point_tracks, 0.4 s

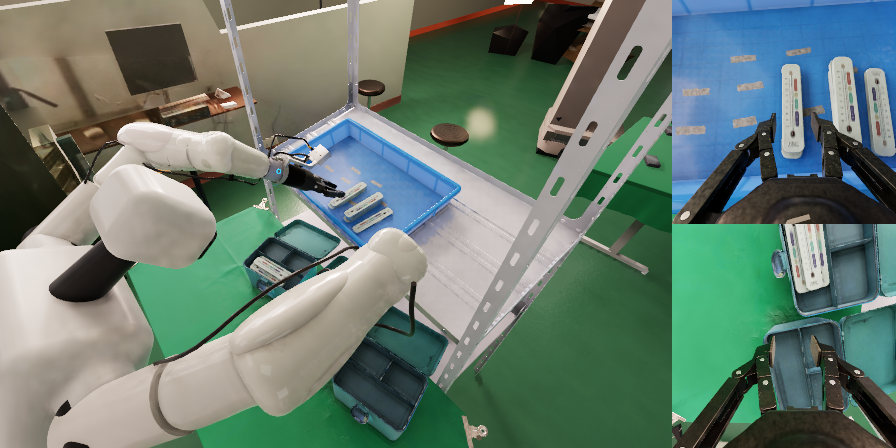R 15 292 825, -16 55 82, 73 -49 47, 44. L 6 -108 1087, 63 12 77, 58 58 -57, 44. Camera 1047, 0 -69 -72
0: (351.6, 327.3, 0.727)
1: (332.6, 350.0, 0.810)
2: (351.2, 333.2, 0.840)
10: (312.8, 182.9, 0.995)
11: (343.7, 196.1, 1.068)
12: (332.4, 185.8, 1.105)

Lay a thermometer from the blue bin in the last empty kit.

0: (351.6, 327.3, 0.726)
1: (332.6, 350.0, 0.810)
2: (351.1, 333.3, 0.840)
10: (315.8, 185.7, 1.009)
11: (346.2, 198.5, 1.083)
12: (334.9, 188.3, 1.119)
